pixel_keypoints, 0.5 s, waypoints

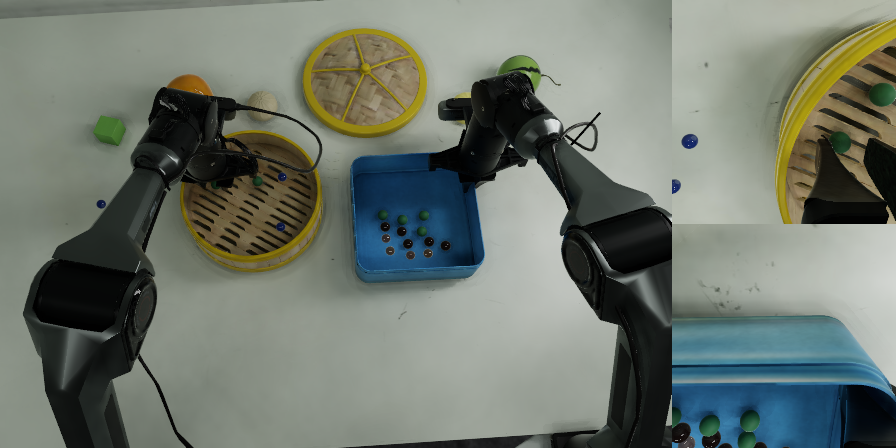R 213 -66 909, 2 43 90, 100 -5 0, 3. L -189 -69 881, -5 28 96, 99 14 1, 27. Camera 855, -1 -35 -94

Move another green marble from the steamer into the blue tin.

R647377500625439500637438500 L368393518398441515365435515
